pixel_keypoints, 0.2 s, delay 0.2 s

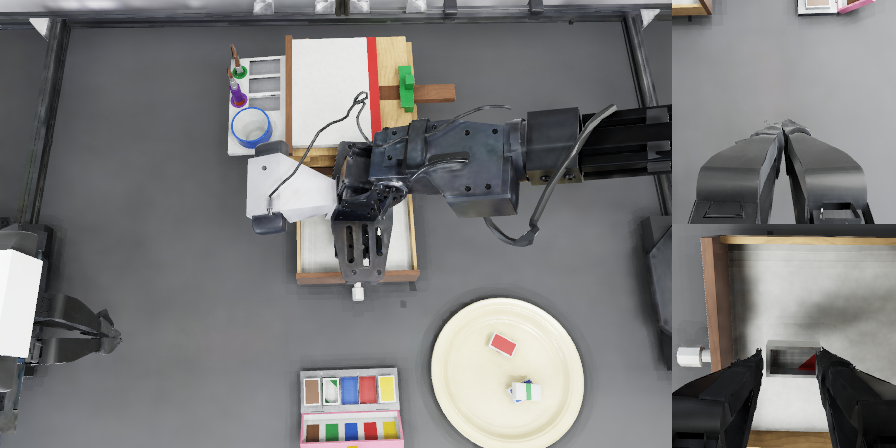R 15 13 639, -17 31 94, -2 -95 31, 29. L -198 97 467, 58 24 78, 1 95 -30, 0. Camera 679, -1 -30 -95

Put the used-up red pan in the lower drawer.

R537474548516550541515499538
